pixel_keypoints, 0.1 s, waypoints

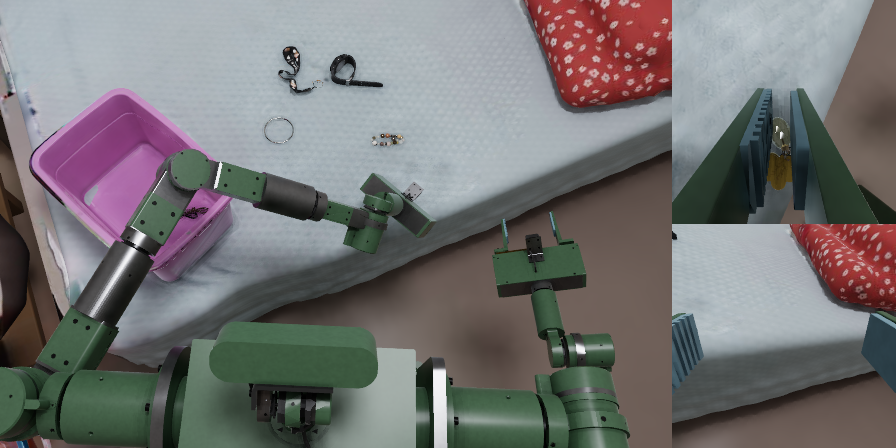R 379 -1 1164, 5 -76 65, 95 -16 -26, 86. L 164 -38 1306, 32 -1 95, 73 64 -25, 10. Camera 1237, 2 -36 -93

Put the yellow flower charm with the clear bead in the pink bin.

R701573500663506500718493500 L545454463563463467555453466
